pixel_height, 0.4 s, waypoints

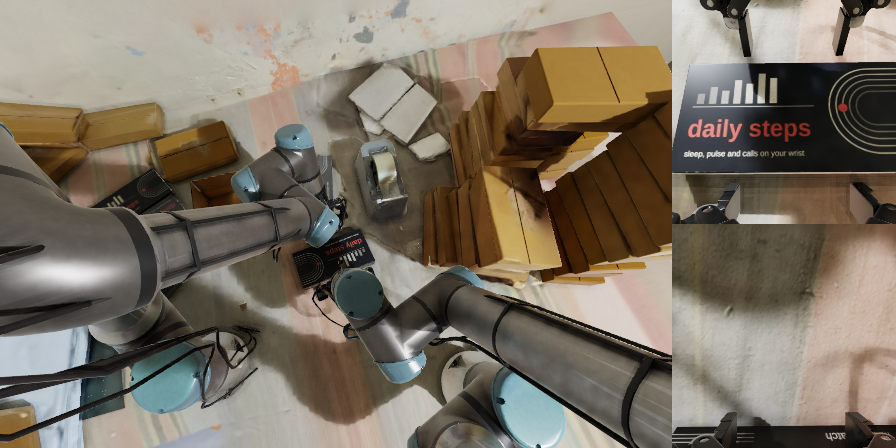R -6 747 139, -10 97 24, -93 0 -36, 87. L -54 756 269, 16 91 -39, -93 0 -36, 87. Camera 761, -3 93 37, 100 3 0

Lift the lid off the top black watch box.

R342282007500500500500 L325238000500500500501
